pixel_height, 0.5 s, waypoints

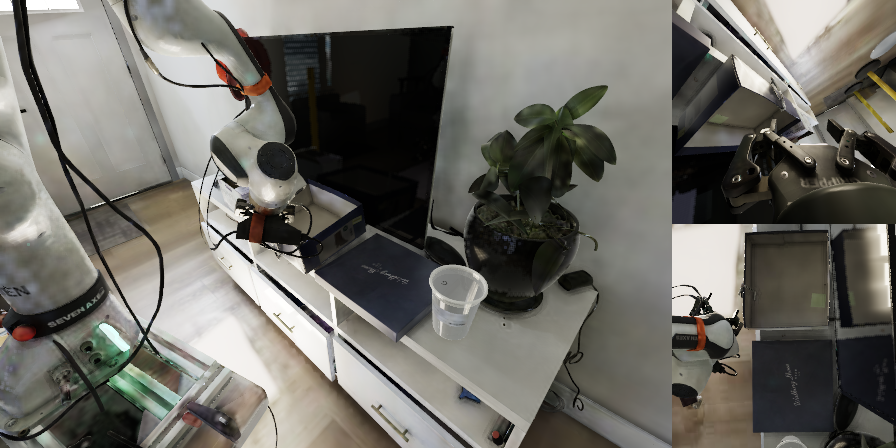R -232 435 721, -35 72 61, -93 -32 -16, 86. Camera 633, -4 54 84, 100 8 0

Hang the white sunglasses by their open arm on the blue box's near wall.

done
